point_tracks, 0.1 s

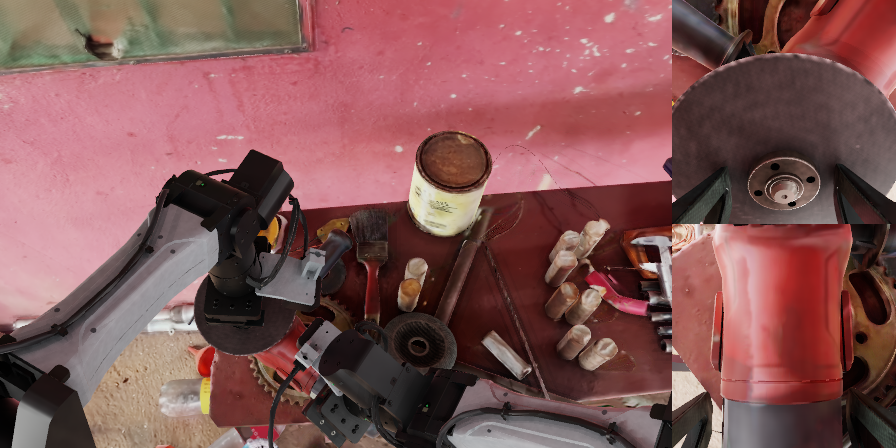R -8 205 793, -47 8 88, 61 -70 38, 78. L -117 99 792, 0 46 89, -4 89 -46, 61. Camera 844, -2 -49 -87
0: (378.7, 397.6, 0.687)
1: (306.5, 412.0, 0.774)
2: (352.5, 352.3, 0.812)
10: (232.3, 262.9, 0.685)
11: (242.8, 329.9, 0.774)
12: (249.6, 271.2, 0.810)

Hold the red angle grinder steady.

0: (378.7, 397.7, 0.687)
1: (306.7, 411.9, 0.775)
2: (352.4, 352.6, 0.812)
10: (228.0, 267.4, 0.682)
11: (240.9, 332.8, 0.771)
12: (246.1, 273.8, 0.807)
